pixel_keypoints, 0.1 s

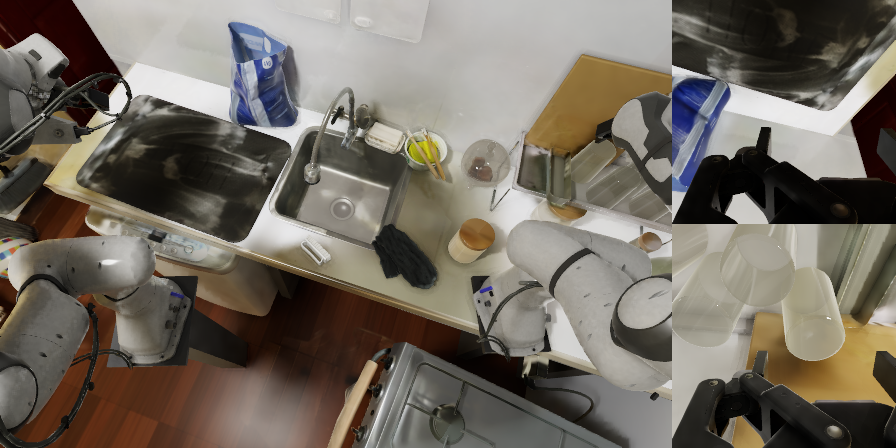R 667 -191 933, 8 10 99, -97 -22 10, 89. L -543 -254 857, -2 -7 100, -100 2 -1, 89. Camera 1070, 0 -41 -91

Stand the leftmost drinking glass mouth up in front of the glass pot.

R802363541792395536746381535
